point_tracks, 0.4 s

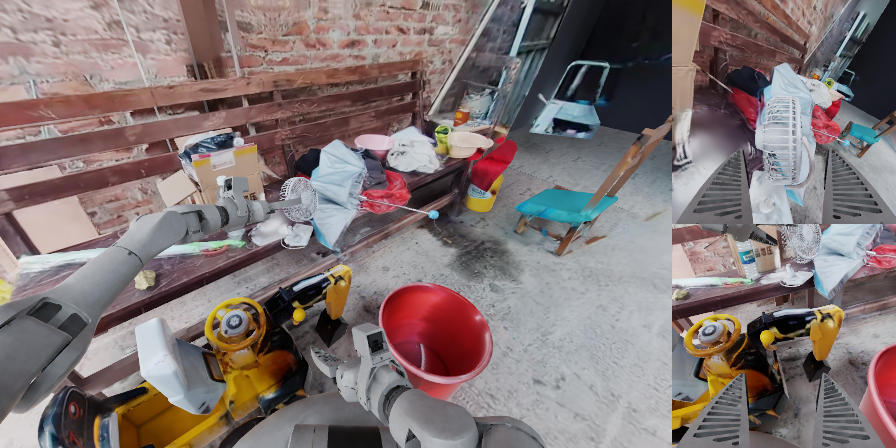R -2 278 623, -39 5 92, 91 -12 40, 94. L -166 -66 882, 51 -19 84, 84 -9 -53, 105. Base. Camera 1059, 0 -80 -60
0: (360.1, 368.0, 0.512)
1: (311.7, 352.9, 0.600)
2: (357.2, 337.9, 0.645)
10: (257.1, 209.0, 0.781)
11: (299.7, 201.1, 0.849)
12: (271.2, 206.2, 0.915)
base: (0.000, 0.000, 0.000)

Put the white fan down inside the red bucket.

0: (360.1, 368.0, 0.513)
1: (311.4, 353.0, 0.600)
2: (357.3, 337.9, 0.646)
10: (261.1, 207.6, 0.794)
11: (302.7, 199.8, 0.862)
12: (274.4, 205.0, 0.928)
